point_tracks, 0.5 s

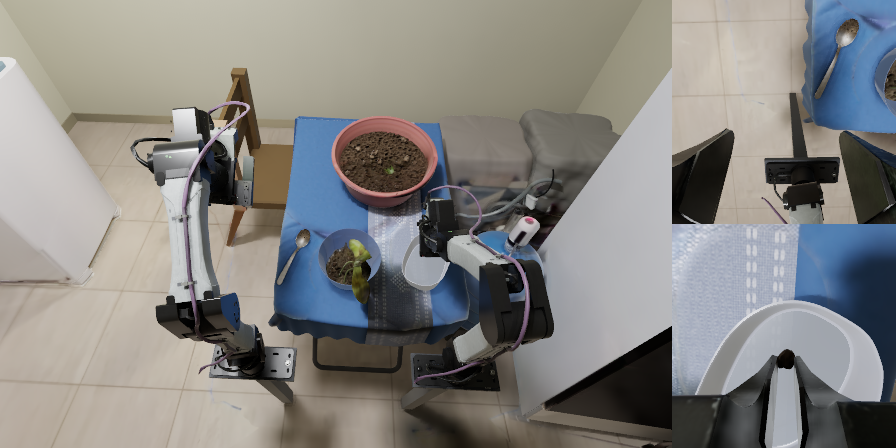R 260 71 1070, 0 -3 100, 100 -2 0, 13. L -236 -51 816, 4 4 100, 100 6 -5, 87. Camera 988, 0 -52 -86
0: (437.7, 253.2, 0.950)
1: (420.7, 248.7, 1.070)
2: (432.2, 248.5, 1.069)
10: (207.1, 193.8, 0.696)
11: (252.4, 201.9, 0.814)
12: (204.5, 199.3, 0.819)

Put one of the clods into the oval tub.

0: (438.6, 251.2, 0.939)
1: (419.0, 246.9, 1.059)
2: (435.5, 246.6, 1.059)
10: (207.1, 193.9, 0.696)
11: (252.5, 202.0, 0.814)
12: (204.5, 199.4, 0.819)
